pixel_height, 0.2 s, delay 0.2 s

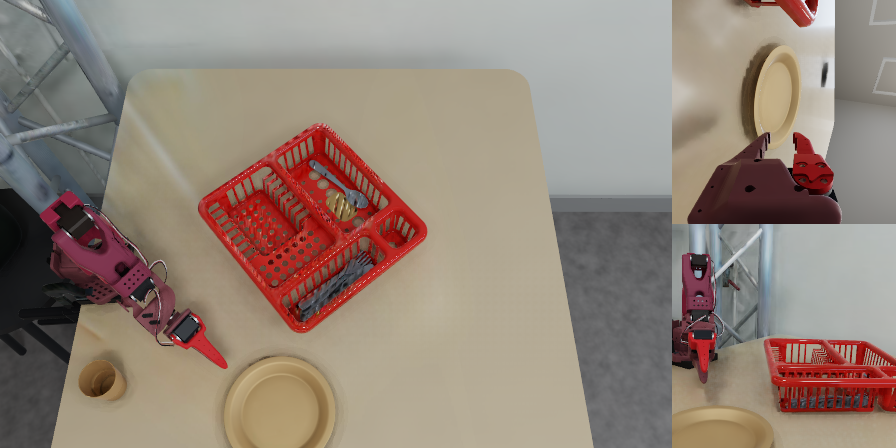R -177 845 196, 69 44 -57, 35 -90 -26, 22. Camera 912, -1 90 44, 100 1 0

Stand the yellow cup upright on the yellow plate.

R190361097492496536500
